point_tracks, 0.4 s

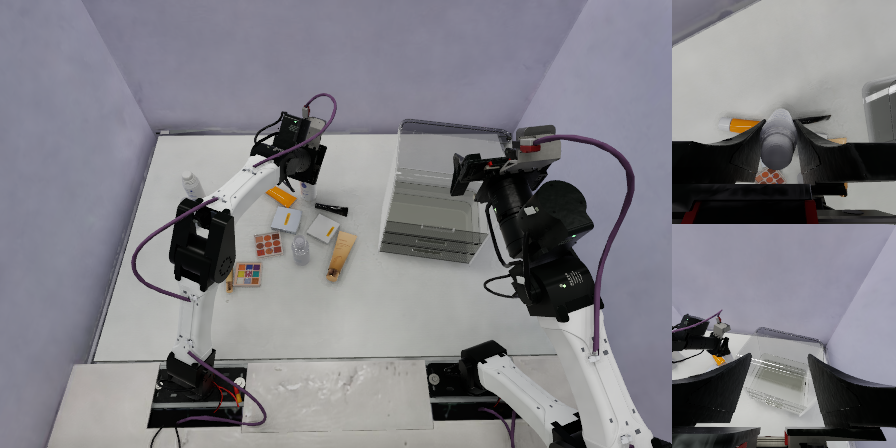R 250 -117 664, -11 -88 46, 99 -11 3, 86. L -74 -138 1052, 27 -17 95, 92 35 -21, 44. Camera 940, 1 -52 -85
0: (505.3, 216.7, 0.609)
1: (452.6, 158.2, 0.662)
2: (514.3, 151.5, 0.665)
10: (291.3, 174.5, 0.939)
11: (319.2, 176.3, 1.046)
12: (297.7, 168.7, 1.059)

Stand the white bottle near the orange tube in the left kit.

0: (505.4, 216.7, 0.609)
1: (452.7, 158.1, 0.662)
2: (514.3, 151.4, 0.665)
10: (263.4, 156.8, 0.880)
11: (280.6, 153.7, 0.995)
12: (272.9, 152.8, 0.997)
